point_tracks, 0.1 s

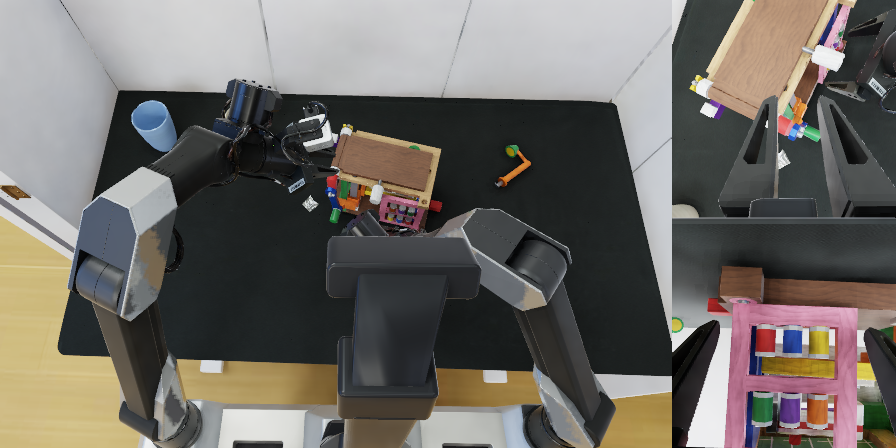R 125 8 986, 19 -35 92, -97 -22 12, 94. L -10 -102 817, 75 2 66, 20 95 -25, 27. Camera 968, -1 -39 -92
0: (393.1, 252.1, 0.876)
1: (426.3, 234.2, 0.979)
2: (370.5, 221.6, 0.992)
10: (269.6, 155.0, 0.738)
11: (332.7, 175.9, 0.811)
12: (327.1, 150.0, 0.823)

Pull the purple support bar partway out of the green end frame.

0: (391.8, 256.5, 0.856)
1: (425.4, 237.2, 0.959)
2: (368.4, 224.1, 0.972)
10: (269.6, 154.9, 0.737)
11: (332.7, 176.1, 0.811)
12: (327.0, 149.8, 0.823)
